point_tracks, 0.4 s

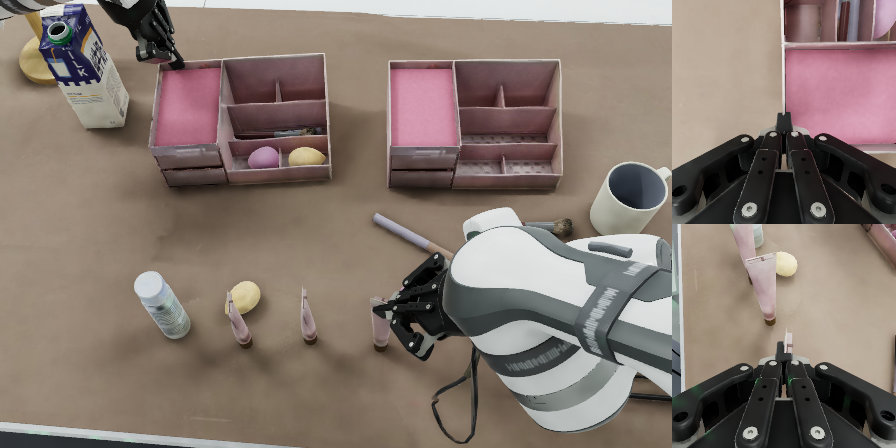R 60 104 795, -64 17 75, 32 -83 46, 3. L -251 -254 1027, 30 47 83, 3 86 -51, 3. Camera 863, -4 -50 -86
0: (462.9, 301.5, 0.706)
1: (382.5, 318.3, 0.790)
2: (387.8, 301.7, 0.801)
10: (133.0, 3.9, 0.928)
11: (174.9, 67.0, 1.021)
12: (176.3, 56.2, 1.033)

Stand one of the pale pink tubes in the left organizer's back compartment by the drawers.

0: (447.4, 269.8, 0.695)
1: (368.8, 286.5, 0.782)
2: (374.6, 272.0, 0.791)
10: (133.0, 3.9, 0.928)
11: (175.0, 66.3, 1.022)
12: (176.3, 56.9, 1.032)
